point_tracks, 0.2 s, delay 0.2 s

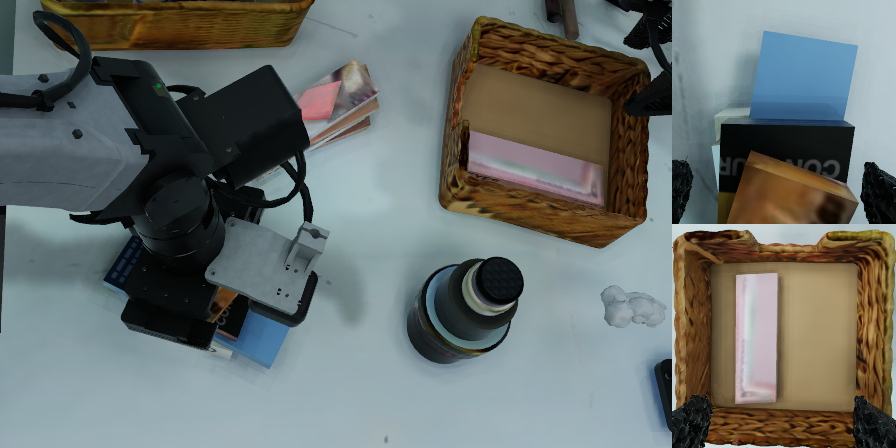R 268 -134 766, -57 27 77, 16 -89 43, 71. L -100 57 711, 9 49 87, -30 84 -44, 85. Camera 733, 23 -39 -89
0: (769.4, 9.8, 0.673)
1: (638.7, 115.9, 0.746)
2: (639.4, 32.0, 0.786)
10: (178.1, 220.9, 0.607)
11: (190.7, 351.3, 0.688)
12: (237.2, 238.3, 0.735)

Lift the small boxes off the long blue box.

0: (769.3, 9.9, 0.673)
1: (638.6, 116.1, 0.746)
2: (639.3, 31.9, 0.786)
10: (179.3, 220.8, 0.607)
11: (193.8, 345.8, 0.690)
12: (236.0, 243.0, 0.732)
